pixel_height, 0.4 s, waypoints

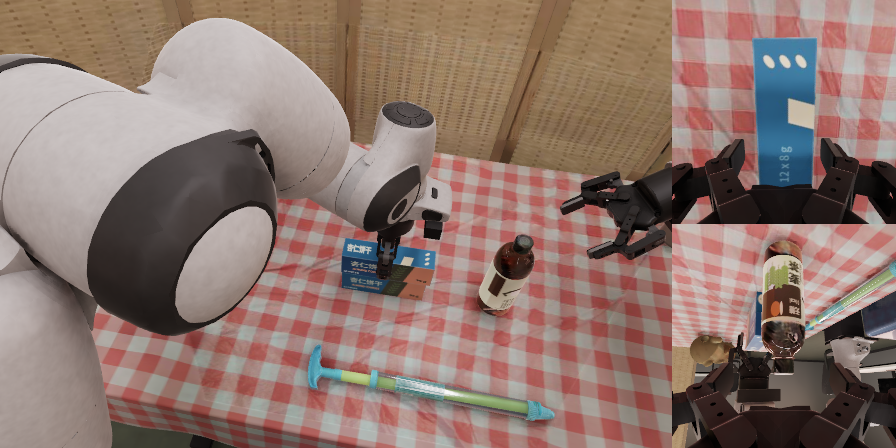R 398 602 472, -86 50 -14, 16 -1 -99, 85. L 95 715 497, 0 100 0, -18 0 -98, 68. Camera 811, 0 78 63, 100 0 0

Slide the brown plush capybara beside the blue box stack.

R578231209500500500501 L368224166500503500517
